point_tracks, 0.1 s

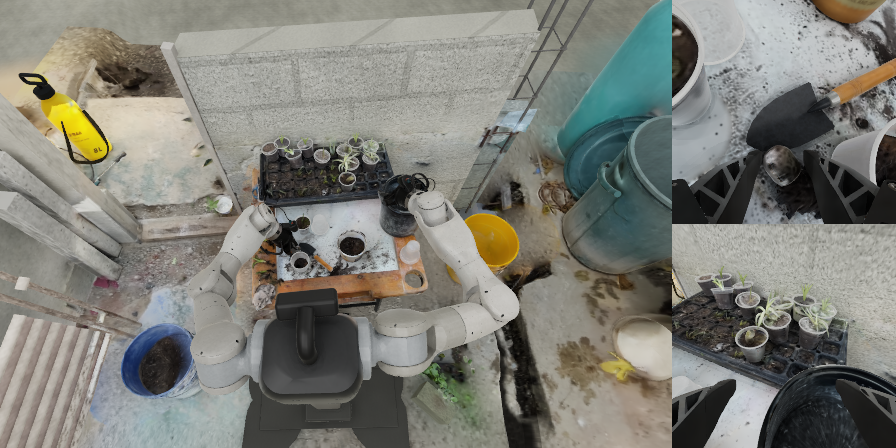R 191 -128 1283, -40 -38 83, 87 -43 23, 82. L -159 98 1444, 47 47 75, 32 70 -64, 35. Camera 1328, -1 -49 -87
0: (408.6, 198.9, 1.183)
1: (377.3, 194.1, 1.271)
2: (401.1, 182.3, 1.294)
10: (278.8, 235.2, 1.355)
11: (298.1, 253.5, 1.427)
12: (294.7, 243.4, 1.462)

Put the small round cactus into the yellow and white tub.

0: (408.6, 198.8, 1.183)
1: (377.2, 194.0, 1.271)
2: (401.2, 182.2, 1.294)
10: (279.2, 235.6, 1.356)
11: (297.9, 252.4, 1.433)
12: (295.6, 245.4, 1.458)
